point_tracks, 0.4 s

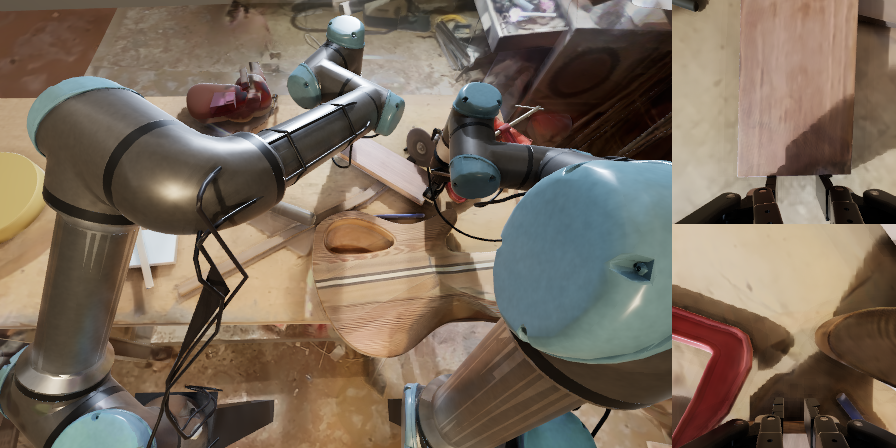R 244 -69 848, -1 46 89, -60 71 -37, 20. L 15 -234 929, -2 46 89, -55 74 -39, 35. Camera 757, 1 -45 -90
0: (446.7, 167.5, 0.742)
1: (436.5, 191.2, 0.856)
2: (428.6, 202.0, 0.841)
10: (343.0, 106.0, 0.822)
11: (335.8, 145.8, 0.918)
12: (346.7, 133.1, 0.940)

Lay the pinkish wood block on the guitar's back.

0: (449.3, 156.7, 0.706)
1: (437.9, 182.8, 0.820)
2: (429.9, 193.8, 0.805)
10: (342.8, 93.6, 0.784)
11: (335.6, 136.6, 0.880)
12: (347.0, 123.6, 0.901)
